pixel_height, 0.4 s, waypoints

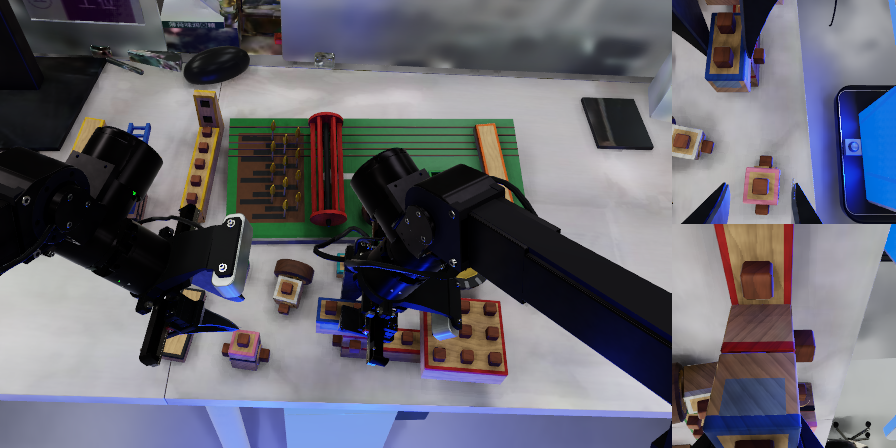R 38 610 302, -37 93 2, -7 -1 -100, 31. L -85 554 274, 67 74 -6, -8 -1 -100, 30. Camera 701, 4 82 57, 100 -4 0

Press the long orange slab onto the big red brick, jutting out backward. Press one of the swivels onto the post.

R345313091500500500518 L242280130516500493503
